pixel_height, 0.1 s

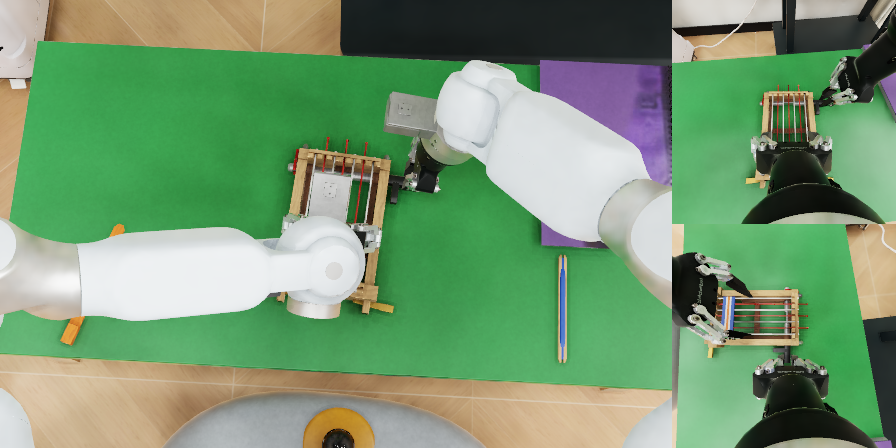R 102 1184 384, -20 98 1, 14 2 99, 16. L -2 1166 314, 6 92 38, 99 0 -15, 86. Camera 1461, 0 97 26, 100 0 0

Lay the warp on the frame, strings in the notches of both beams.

R407182276500500500484 L335225294500500500459
